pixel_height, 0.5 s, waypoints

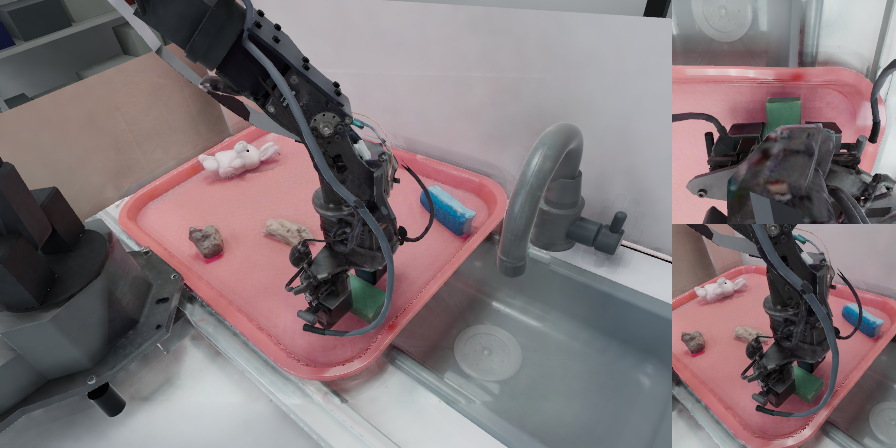R -30 287 256, -3 100 0, -67 -2 -74, 28. Camera 316, -10 64 76, 99 16 0

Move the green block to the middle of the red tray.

R352270051501500498472
